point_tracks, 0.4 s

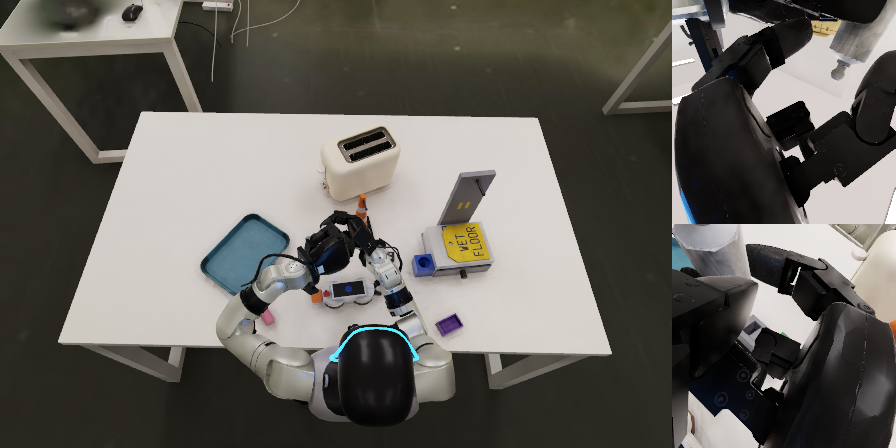R -30 25 999, -99 10 1, -9 -91 41, 28, tips 5 67 131, 3 103 127, -40 45 61. L -20 31 963, -15 -54 83, -99 5 -14, 51, tips -5 -56 132, -7 -116 135, -41 -42 56. Camera 1046, 0 -50 -87
0: (371.5, 228.9, 0.998)
1: (324.8, 242.6, 0.989)
2: (323.3, 225.1, 1.008)
3: (0.005, 0.067, 0.131)
4: (0.003, 0.103, 0.127)
5: (-0.040, 0.045, 0.061)
10: (335.0, 268.0, 0.863)
11: (313.3, 237.6, 0.958)
12: (342.4, 235.9, 0.968)
13: (-0.005, -0.056, 0.132)
14: (-0.007, -0.116, 0.135)
15: (-0.041, -0.042, 0.056)

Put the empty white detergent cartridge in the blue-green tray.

0: (371.5, 229.0, 0.998)
1: (324.3, 237.4, 0.995)
2: (323.7, 230.1, 1.003)
3: (0.004, 0.066, 0.131)
10: (332.7, 262.8, 0.874)
11: (312.7, 233.7, 0.970)
12: (340.2, 232.5, 0.979)
14: (-0.007, -0.117, 0.135)
